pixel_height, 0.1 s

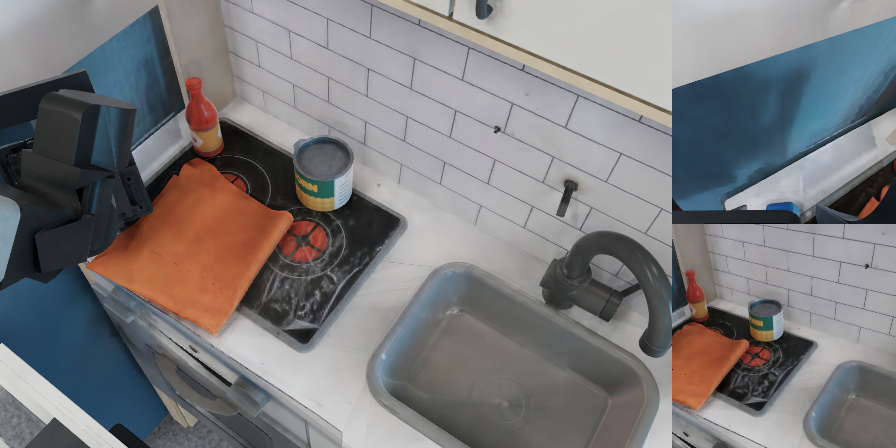R -253 546 405, -36 55 76, 90 0 43, 59. Camera 638, 0 82 57, 100 0 0

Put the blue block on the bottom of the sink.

R096205089500503501492
